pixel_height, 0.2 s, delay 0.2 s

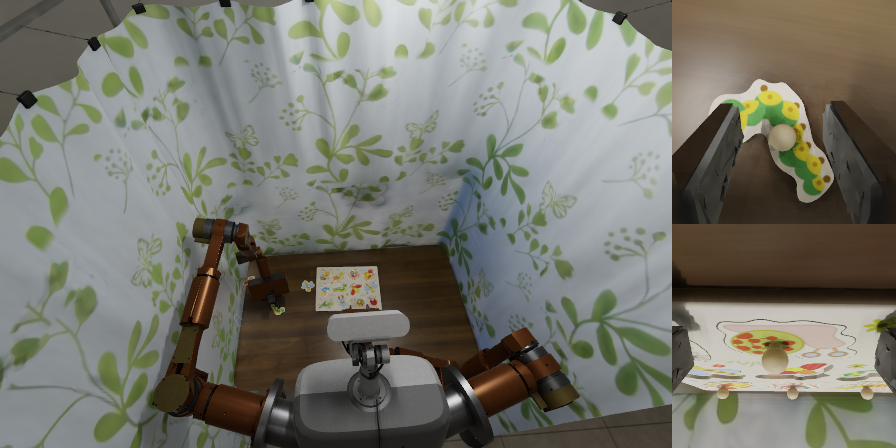R 75 1274 535, -2 71 71, -100 0 -3, 66. L -294 1253 535, 11 91 -41, -96 0 -26, 28. Camera 1298, -2 78 62, 100 2 0

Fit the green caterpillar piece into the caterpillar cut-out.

R359308022498501500499 L275306040500499500499
